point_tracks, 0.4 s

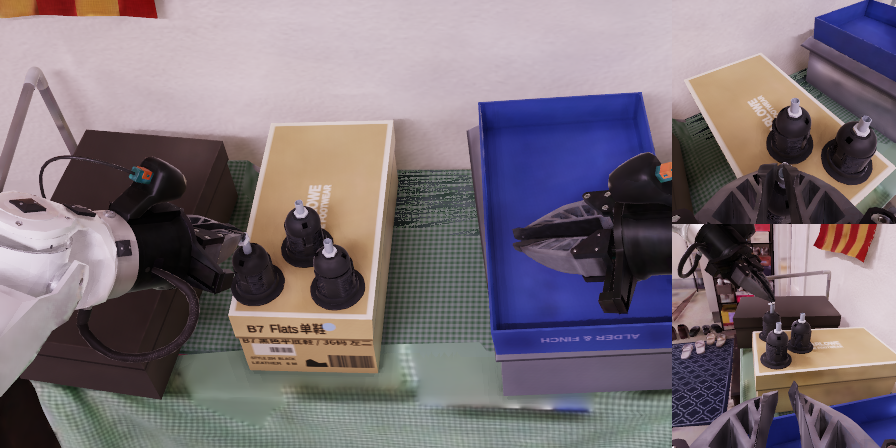R 169 20 912, -85 8 53, 28 -77 57, 15. L -96 15 996, 60 -8 79, 74 43 -52, 11. Camera 957, -14 -61 -78
0: (667.9, 237.1, 0.848)
1: (525.5, 262.3, 0.902)
2: (532.6, 231.1, 0.922)
10: (141.3, 252.6, 0.901)
11: (246.7, 246.7, 0.988)
12: (224.2, 232.6, 1.005)

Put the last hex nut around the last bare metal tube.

0: (668.0, 237.2, 0.849)
1: (525.5, 262.3, 0.902)
2: (532.7, 231.0, 0.922)
10: (144.8, 249.8, 0.904)
11: (246.0, 243.1, 0.994)
12: (231.8, 234.0, 1.004)
